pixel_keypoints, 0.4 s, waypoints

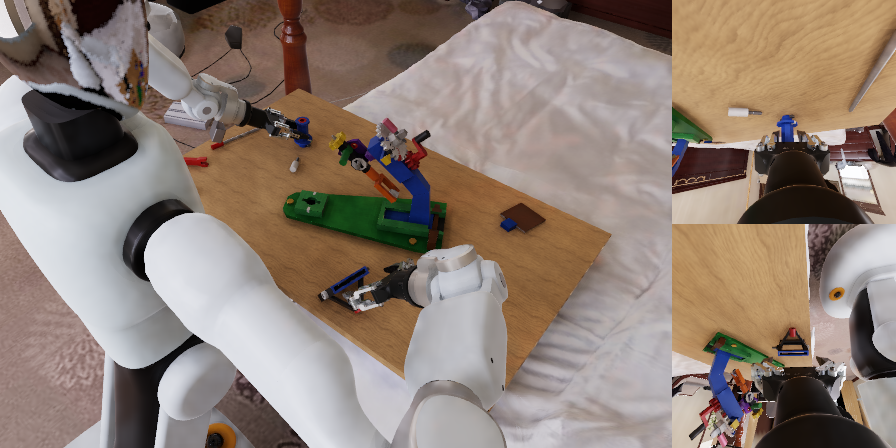R 53 110 1036, -46 6 89, -79 42 -44, 100. L -88 -249 1497, 81 17 56, -33 -66 68, 43. Camera 1003, 0 -72 -70

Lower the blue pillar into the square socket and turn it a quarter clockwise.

R563590500553564501502611499 L431347501467357499473373503
